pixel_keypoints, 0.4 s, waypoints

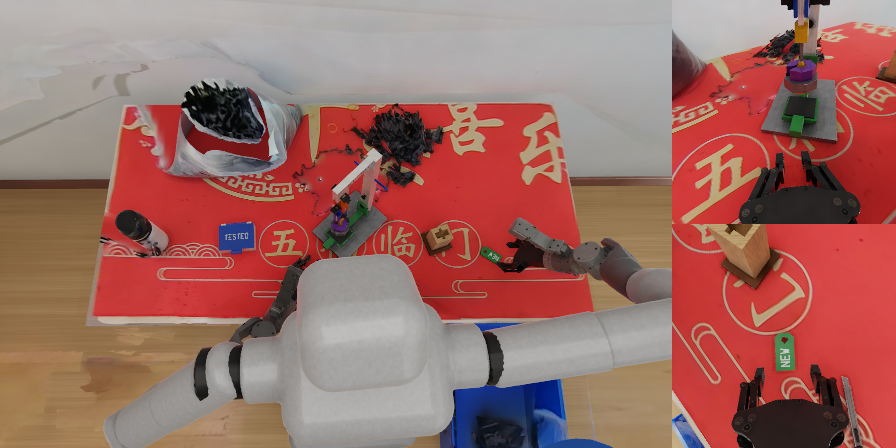R 470 86 1177, -41 1 91, 54 -80 25, 59. L -65 103 1184, 44 -68 58, 88 44 -15, 22. Camera 1200, 0 -32 -95

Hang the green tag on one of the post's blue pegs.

R695554537655564535665536532 L455605500485561500469549501
